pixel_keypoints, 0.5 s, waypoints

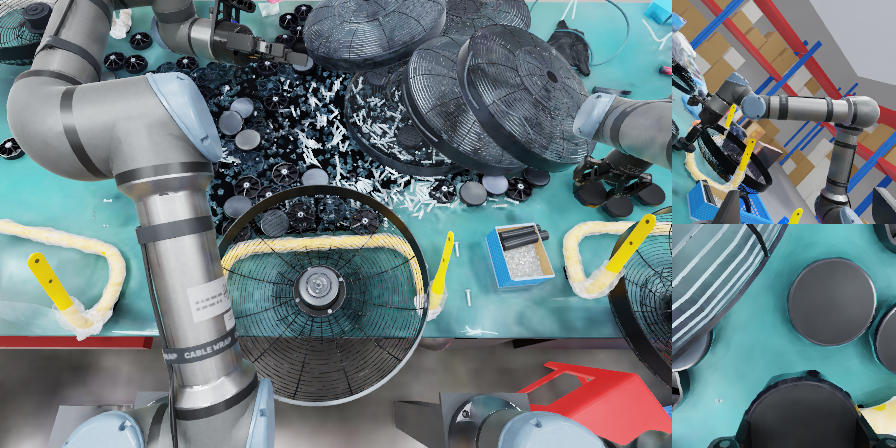R 615 -72 854, -4 51 86, 92 35 -16, 65. L -73 -310 652, 90 31 -30, -38 25 -89, 87. Camera 819, 0 -42 -91

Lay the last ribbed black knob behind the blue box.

R770431568728470556746478564 L408236500445242496475258504
